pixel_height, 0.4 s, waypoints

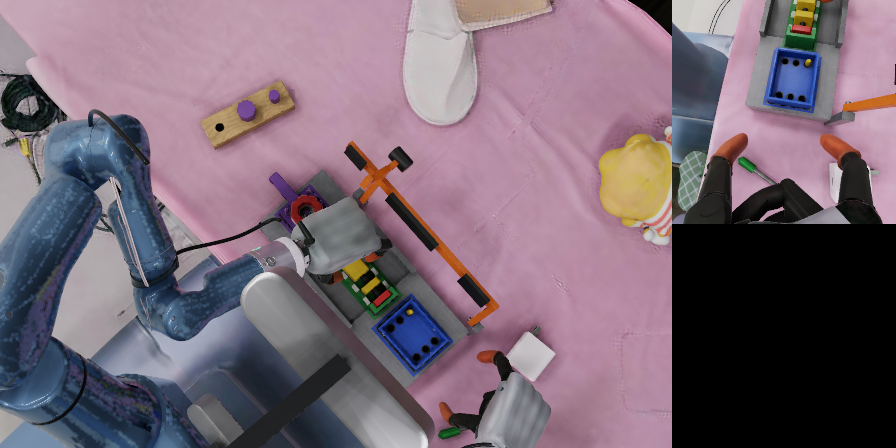R 171 1267 -21, -37 89 27, 63 2 78, 72, tips 29 86 131, 23 148 140, 4 69 73, -14 77 67, -33 79 67. L 25 1301 140, 14 97 -22, 86 0 51, 38, tips -17 91 122, -3 124 150, 7 71 81, 25 77 72, 45 80 77. Camera 1374, 0 99 15, 100 0 0

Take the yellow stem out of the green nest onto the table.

R464383107500500500507t500500500 L353267066500499500492t500501499i500500500l500500500
